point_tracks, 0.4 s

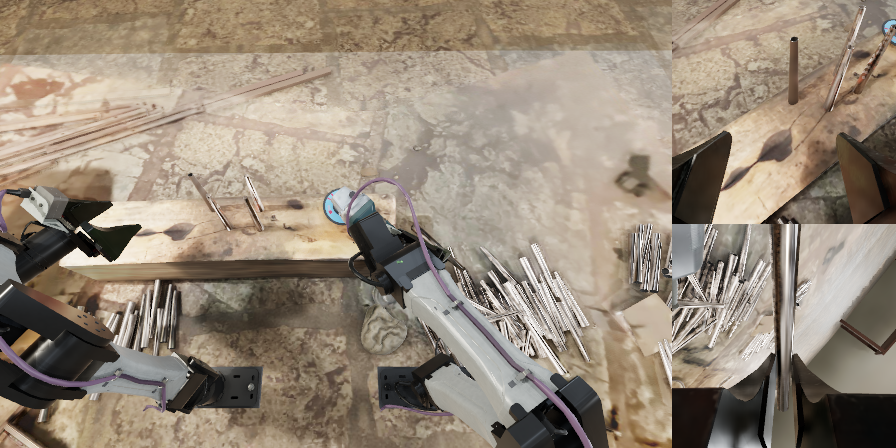R 213 62 679, 55 -20 81, 30 -86 -42, 12. L -435 -17 677, 56 -64 52, 82 51 -25, 86. Camera 808, -1 -42 -91
0: (421.4, 274.3, 0.581)
1: (438.7, 261.4, 0.685)
2: (445.6, 248.2, 0.672)
10: (59.1, 257.2, 0.614)
11: (136.3, 229.5, 0.664)
12: (101.4, 202.6, 0.691)

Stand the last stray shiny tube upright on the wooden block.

0: (397.8, 266.3, 0.574)
1: (420.3, 248.1, 0.674)
2: (421.6, 238.9, 0.667)
10: (59.1, 257.2, 0.614)
11: (136.4, 229.5, 0.664)
12: (101.2, 202.4, 0.690)
